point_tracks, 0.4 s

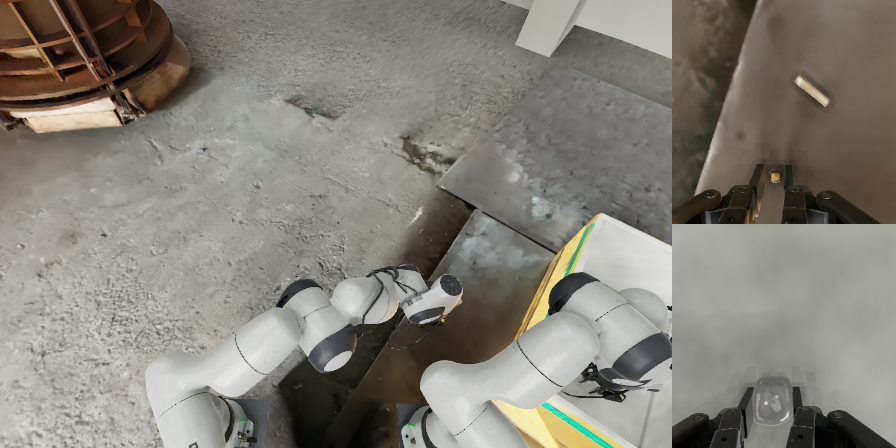R 831 533 1209, -2 57 82, 54 70 -47, 34. L 311 366 1349, -4 55 84, 96 25 -11, 19. Camera 1353, 2 -57 -82
0: (611.5, 377.4, 1.111)
1: (581.2, 378.3, 1.222)
2: (595.3, 393.0, 1.197)
10: (429.0, 312.2, 1.248)
11: (425.9, 325.0, 1.346)
12: (415.4, 321.9, 1.351)

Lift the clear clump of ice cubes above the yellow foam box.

0: (611.5, 377.4, 1.111)
1: (585.6, 382.9, 1.214)
2: (590.8, 388.4, 1.205)
10: (425.8, 304.7, 1.210)
11: (425.0, 319.3, 1.306)
12: (410.3, 314.4, 1.314)
